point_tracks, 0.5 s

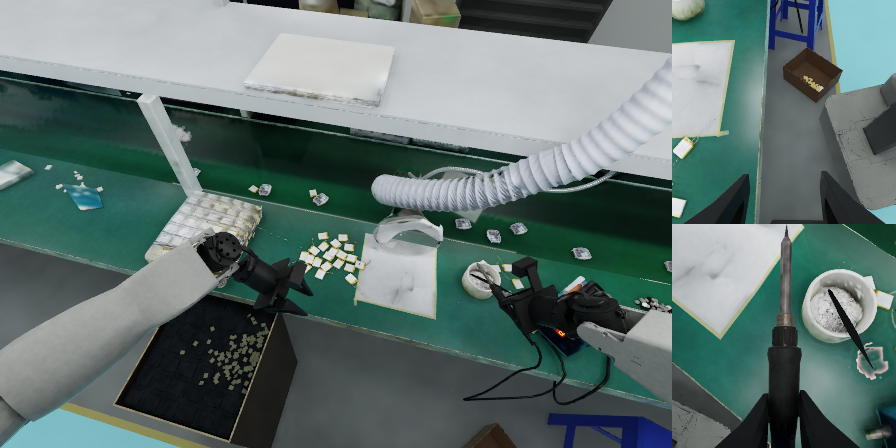R 381 176 740, -23 8 97, 92 -31 25, 19. L -66 166 701, 71 55 43, -26 78 -57, 43. Base. Camera 860, 1 -59 -80
0: (553.7, 312.7, 0.624)
1: (500.0, 306.4, 0.735)
2: (513.8, 299.9, 0.745)
10: (258.5, 275.1, 0.649)
11: (299.9, 316.9, 0.682)
12: (309.4, 289.4, 0.719)
base: (0.000, 0.000, 0.000)

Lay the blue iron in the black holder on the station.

0: (594.3, 321.5, 0.597)
1: (533.1, 313.0, 0.708)
2: (541.7, 307.9, 0.716)
10: (258.5, 275.0, 0.649)
11: (299.9, 317.1, 0.682)
12: (309.5, 289.1, 0.719)
